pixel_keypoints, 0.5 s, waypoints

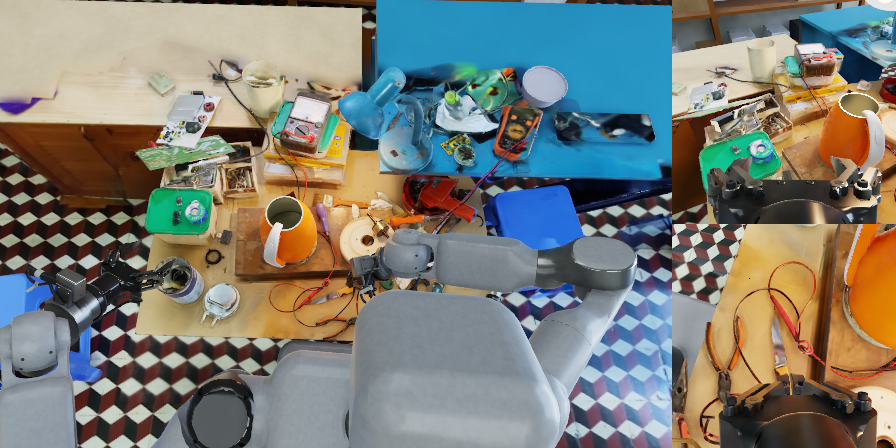R 30 161 1195, -40 34 85, -24 -93 26, 2. L -386 58 976, 35 -44 83, 90 42 -15, 88. Camera 1258, 2 -37 -93

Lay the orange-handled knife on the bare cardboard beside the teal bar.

R530573557518610547510583556
